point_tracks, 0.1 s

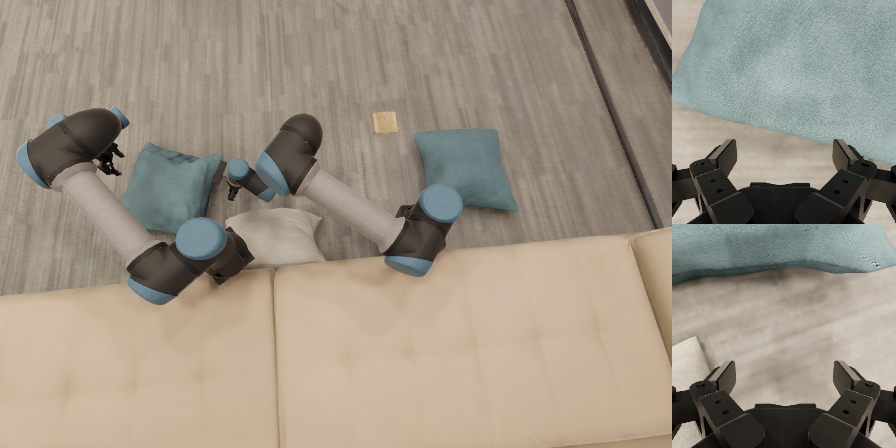R -430 -162 1513, -30 12 95, 25 -95 20, 85. L -929 -255 1522, 21 36 91, 11 91 -39, 85. Camera 1534, 0 -30 -95
0: (236.6, 179.6, 1.400)
1: (231.9, 197.6, 1.503)
2: (239.4, 175.0, 1.524)
10: (97.5, 149.5, 1.413)
11: (118.8, 175.4, 1.501)
12: (122.1, 154.8, 1.542)

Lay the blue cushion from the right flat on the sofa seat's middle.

0: (232.3, 181.3, 1.400)
1: (227.1, 199.9, 1.500)
2: (234.1, 177.1, 1.523)
10: (94.5, 153.1, 1.417)
11: (116.5, 178.5, 1.505)
12: (120.6, 157.6, 1.545)
